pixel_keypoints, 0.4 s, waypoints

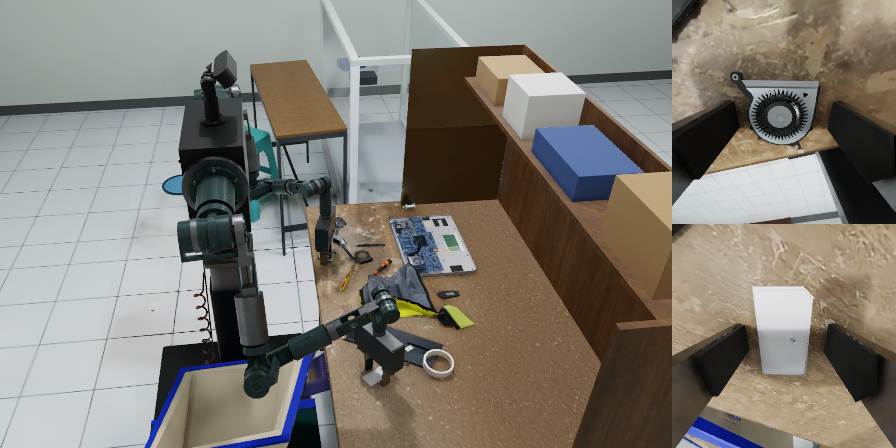R 112 407 1673, 1 82 57, 62 44 -65, 62. L -34 106 2112, 0 83 56, -16 55 -82, 71. Camera 1294, 0 -83 -56

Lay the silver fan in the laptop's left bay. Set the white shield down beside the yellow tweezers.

R542675501532711499550735502 L490503501488557503492536499
